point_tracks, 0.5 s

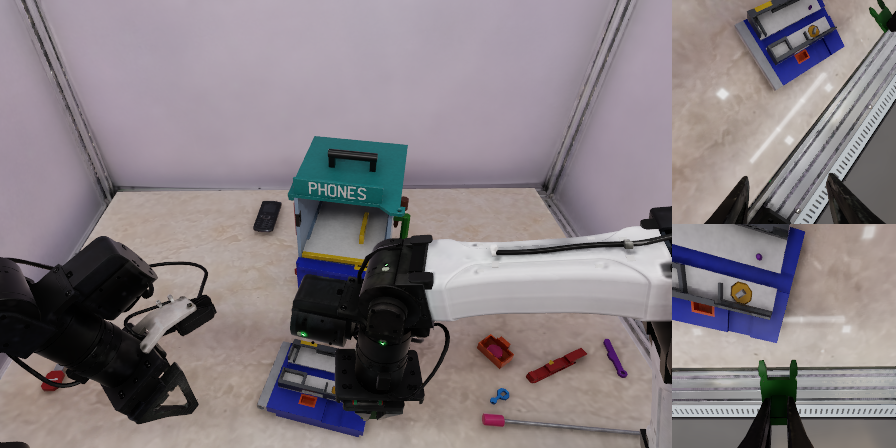R 48 245 567, -3 78 62, 100 2 2, 11. L -200 211 545, 45 61 65, 67 25 -70, 59. Camera 664, 0 -76 -65
0: (381.2, 356.5, 0.492)
1: (360.4, 410.5, 0.566)
2: (383.9, 410.8, 0.567)
10: (101.0, 350.9, 0.467)
11: (191.0, 408.2, 0.517)
12: (164.9, 375.6, 0.572)

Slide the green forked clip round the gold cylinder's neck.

0: (329.4, 375.9, 0.514)
1: (321.0, 426.3, 0.588)
2: (335.3, 429.7, 0.584)
10: (101.0, 350.9, 0.467)
11: (191.2, 408.3, 0.517)
12: (164.9, 375.4, 0.573)
